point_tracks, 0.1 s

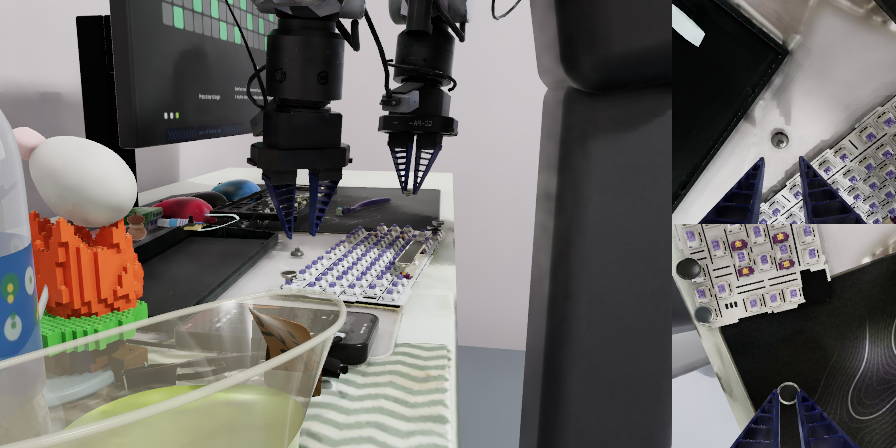R 114 -55 891, -12 99 0, -88 -10 46, 15. L -44 6 710, -7 94 32, 86 -10 49, 30. Camera 184, 0 -98 -20
0: (419.0, 111.0, 0.891)
1: (420.5, 189.1, 0.883)
2: (399.1, 187.3, 0.899)
10: (305.6, 131.6, 0.671)
11: (318.5, 226.8, 0.722)
12: (281.9, 231.2, 0.697)

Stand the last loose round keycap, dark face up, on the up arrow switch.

0: (430.1, 110.1, 0.841)
1: (432.7, 192.7, 0.834)
2: (413.1, 191.5, 0.845)
10: (305.4, 131.6, 0.671)
11: (318.5, 226.8, 0.722)
12: (281.4, 231.2, 0.697)
